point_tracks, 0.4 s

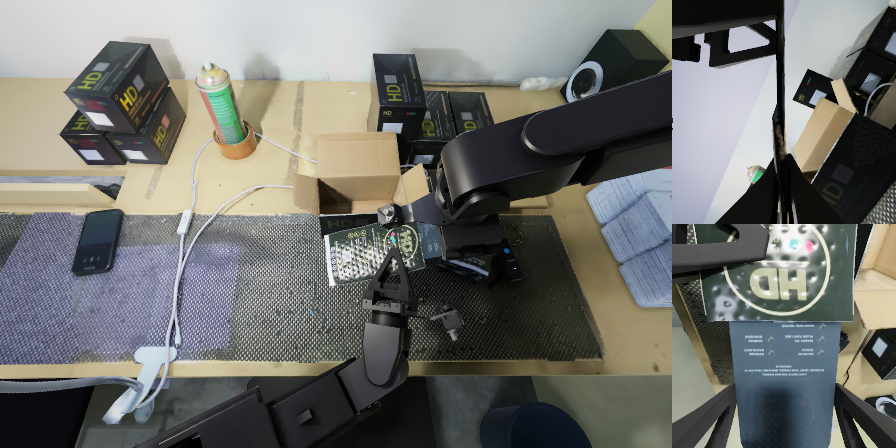R 180 6 449, 24 34 91, -8 -93 36, 72. L 96 51 488, 13 -96 26, 42 29 86, 5. Base. Camera 624, 2 -48 -88
0: (468.7, 193.6, 0.339)
1: (462.7, 257.7, 0.432)
2: (448.9, 200.2, 0.465)
10: (388.5, 332.7, 0.456)
11: (396.9, 257.0, 0.499)
12: (393.0, 253.8, 0.477)
base: (0.000, 0.000, 0.000)

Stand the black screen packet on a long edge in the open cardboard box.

0: (454.7, 199.4, 0.344)
1: (448.0, 249.1, 0.443)
2: (440.4, 217.0, 0.463)
10: (388.6, 332.7, 0.457)
11: (396.9, 256.8, 0.496)
12: (393.9, 254.3, 0.479)
base: (0.000, 0.000, 0.001)
